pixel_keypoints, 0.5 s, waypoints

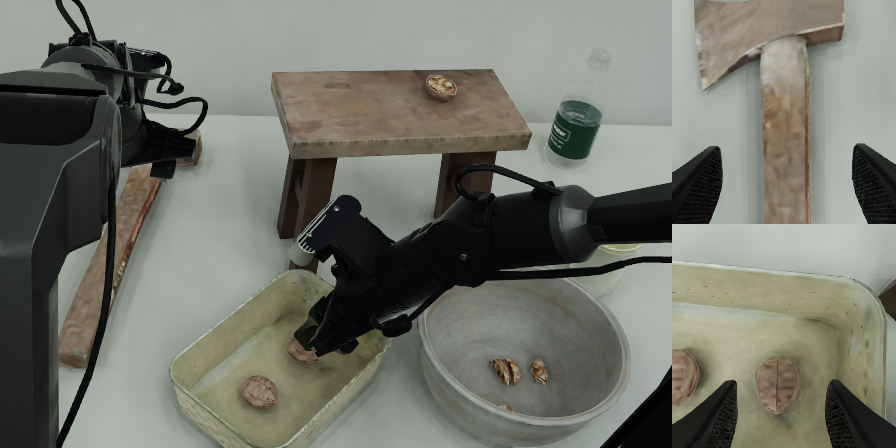R -15 95 857, -55 39 74, 53 -53 66, 45. L -224 -68 960, -6 28 96, 99 16 2, 68. Camera 718, 13 -73 -68

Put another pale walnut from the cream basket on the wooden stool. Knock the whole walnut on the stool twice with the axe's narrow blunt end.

R531618538449714534488652535 L278414546335477541259459541
